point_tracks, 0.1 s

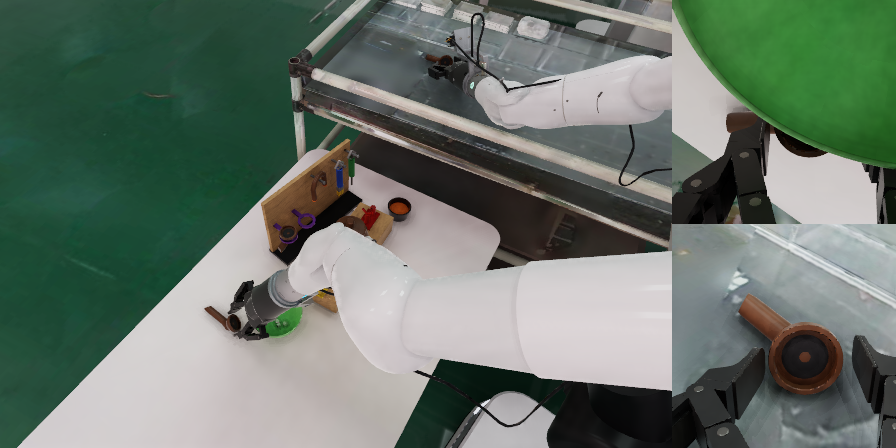R 310 -451 1250, -11 -52 85, 98 -20 0, 51. L -218 215 974, -54 42 73, 32 90 -28, 45. Camera 928, 0 -61 -79
0: (461.6, 72.6, 1.148)
1: (434.3, 65.2, 1.250)
2: (459.1, 60.0, 1.250)
10: (258.7, 307.2, 0.887)
11: (239.7, 337.5, 0.965)
12: (231.8, 308.4, 0.983)

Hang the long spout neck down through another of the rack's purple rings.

0: (461.4, 72.8, 1.148)
1: (433.8, 65.4, 1.250)
2: (459.1, 60.1, 1.250)
10: (258.8, 307.1, 0.887)
11: (239.2, 335.5, 0.966)
12: (232.3, 310.1, 0.982)
